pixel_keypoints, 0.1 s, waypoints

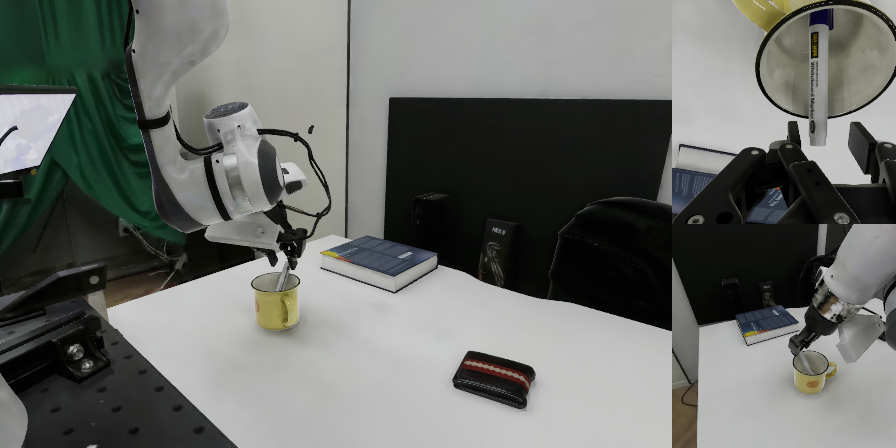R -107 77 881, 17 73 66, -93 -10 35, 42. Camera 441, 0 -96 -28

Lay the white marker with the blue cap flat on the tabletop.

R435495507463562506438556505
